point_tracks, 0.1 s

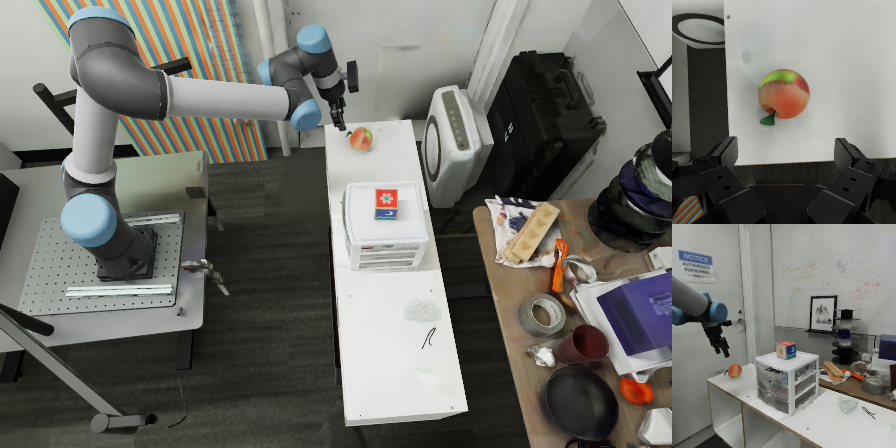R 19 -319 1281, 26 45 86, 1 88 -47, 85. Camera 1134, -1 -46 -89
0: (331.6, 87.9, 1.178)
1: (342.2, 103.5, 1.305)
2: (342.8, 130.6, 1.257)

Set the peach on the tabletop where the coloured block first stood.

done
